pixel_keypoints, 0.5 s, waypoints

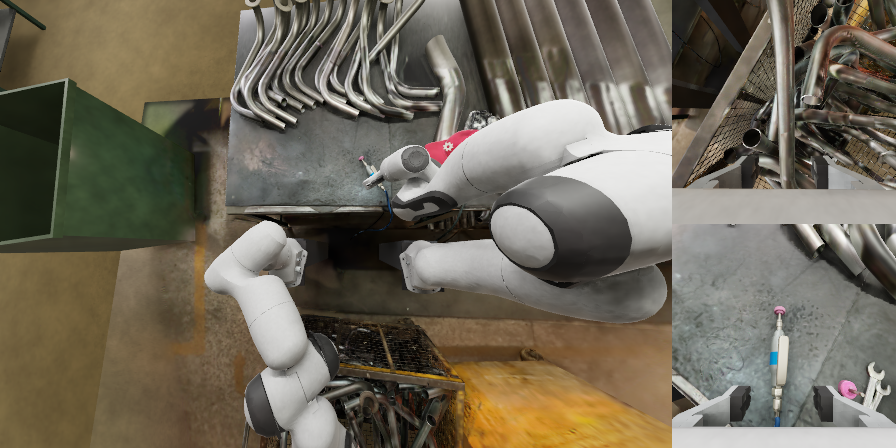R 191 -205 763, -5 -14 99, 84 -55 -4, 55. L -45 830 783, 9 12 99, 47 87 -15, 47. Camera 865, -10 -12 -99

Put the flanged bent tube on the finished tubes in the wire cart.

done
